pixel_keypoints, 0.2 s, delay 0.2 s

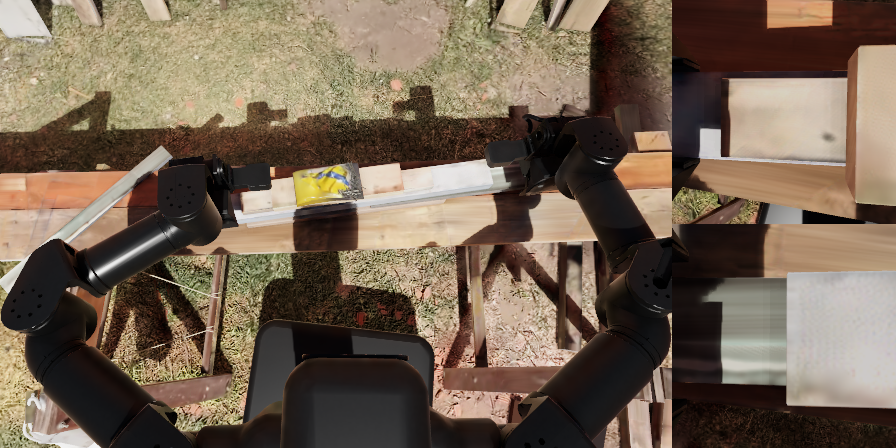R 439 -117 1043, -1 26 96, -13 -96 26, 92. L -257 -36 987, -1 26 97, 14 96 -26, 63. Camera 1015, 0 -26 -97

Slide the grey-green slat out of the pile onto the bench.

R695400501678460502668400500 L374451500389490505388464495
